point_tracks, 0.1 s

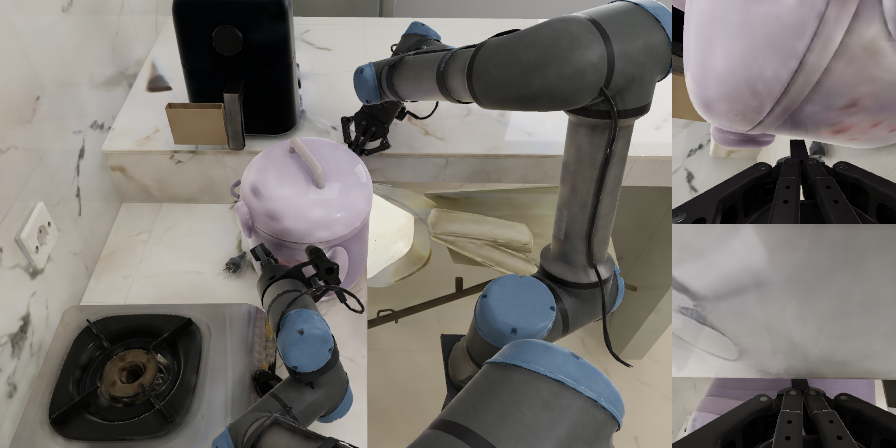R 29 -138 1189, -50 84 22, 83 54 -15, 0. L -129 62 1009, -28 -34 90, 44 79 44, 1. Camera 761, 0 -69 -73
0: (377.3, 114.0, 1.162)
1: (345.5, 159.5, 1.190)
2: (353.0, 164.2, 1.187)
10: (279.3, 285.3, 0.902)
11: (269.9, 261.4, 1.014)
12: (264.4, 253.0, 1.005)

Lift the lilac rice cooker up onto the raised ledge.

0: (376.9, 113.9, 1.163)
1: (345.0, 159.3, 1.191)
2: (352.6, 164.1, 1.188)
10: (279.9, 284.9, 0.903)
11: (270.4, 260.9, 1.015)
12: (265.1, 252.8, 1.007)
